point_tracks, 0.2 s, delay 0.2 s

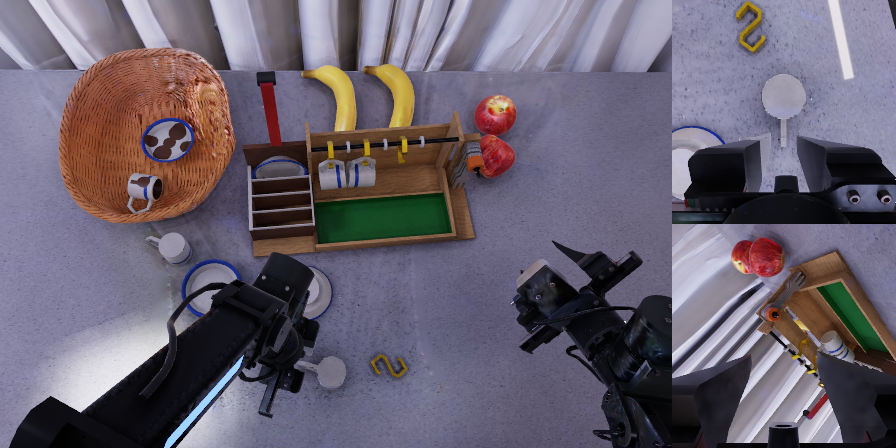R 272 51 644, -21 -60 77, -62 70 37, 54. L -48 204 727, 24 46 85, -29 87 -39, 25. Camera 804, 1 -40 -92
0: (601.2, 334.0, 0.552)
1: (566.0, 244.0, 0.631)
2: (522.3, 281.8, 0.658)
10: (275.6, 340.4, 0.625)
11: (298.5, 377.0, 0.718)
12: (308.1, 346.8, 0.736)

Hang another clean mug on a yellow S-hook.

0: (601.3, 333.9, 0.552)
1: (566.2, 243.9, 0.631)
2: (522.1, 282.0, 0.658)
10: (280.4, 344.7, 0.640)
11: (302.6, 379.1, 0.735)
12: (311.7, 350.1, 0.752)
